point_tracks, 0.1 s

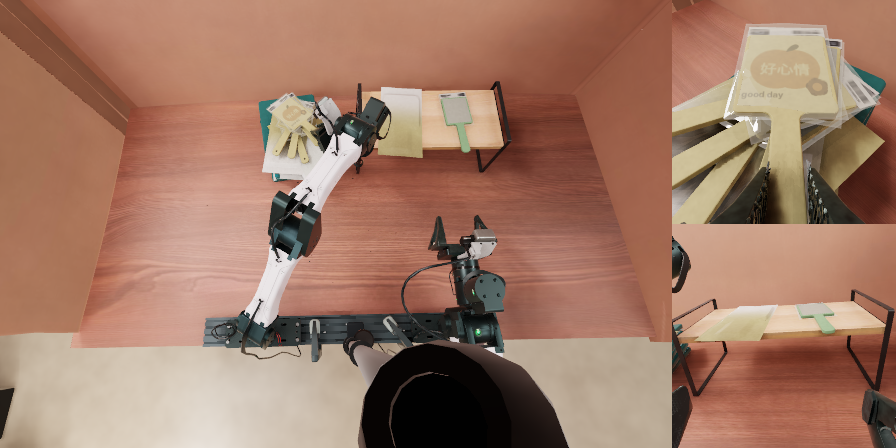R 288 -6 725, -3 -95 30, 100 -1 5, 91. L -51 -257 848, -63 -38 68, 69 -67 27, 23. Camera 900, -2 -31 -95
0: (465.9, 272.3, 0.688)
1: (434.8, 221.7, 0.722)
2: (480.9, 221.1, 0.728)
10: (345.9, 139.3, 0.767)
11: (322.9, 126.4, 0.854)
12: (311.9, 135.6, 0.842)

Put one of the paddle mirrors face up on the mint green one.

0: (465.9, 272.3, 0.688)
1: (434.9, 221.6, 0.721)
2: (481.0, 221.1, 0.727)
10: (344.3, 137.8, 0.713)
11: (317.3, 125.8, 0.797)
12: (311.9, 130.6, 0.792)
